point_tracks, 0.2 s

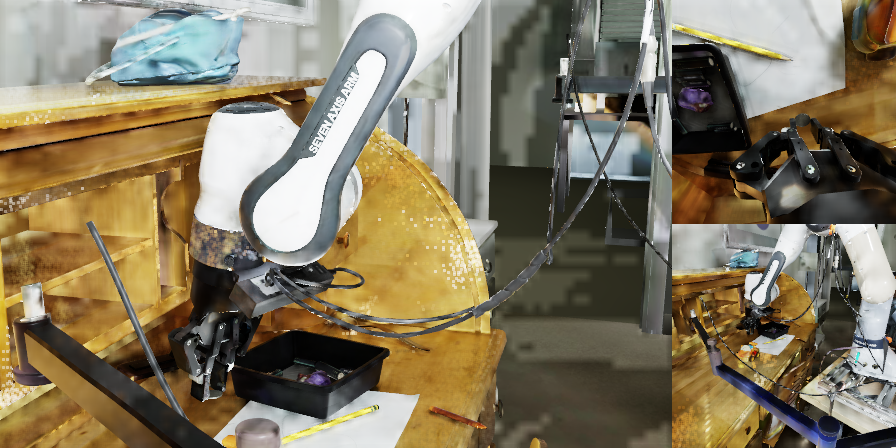R -153 194 1014, -17 93 32, -59 16 -79, 23. Camera 468, 0 -98 -21
0: (222.0, 294.7, 0.975)
1: (221.8, 378.8, 1.030)
2: (196.9, 390.0, 0.997)

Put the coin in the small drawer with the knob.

0: (245.1, 244.1, 0.977)
1: (235.4, 332.7, 1.024)
2: (224.1, 337.0, 1.008)
